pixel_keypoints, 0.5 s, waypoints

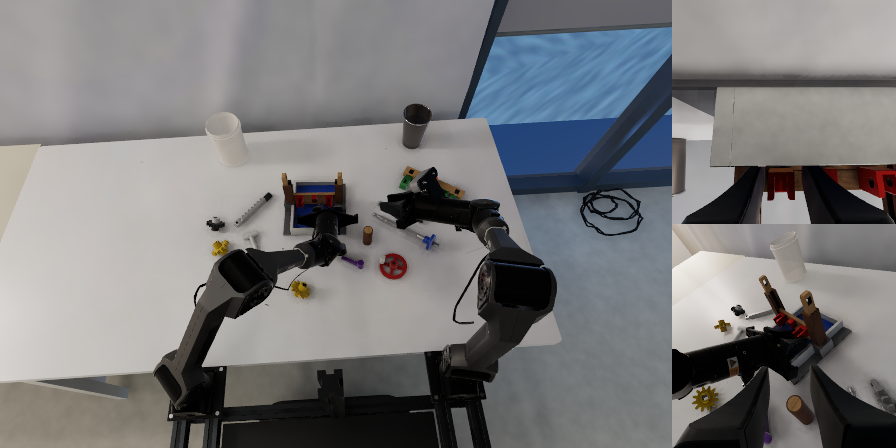R 129 -51 932, -80 -15 58, 56 -52 65, 31. L -22 -47 1095, 1 -49 87, -100 1 2, 29. Camera 979, -3 -49 -87

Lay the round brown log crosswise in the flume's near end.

R600478500549475503557462498 L492522433484487440505487440
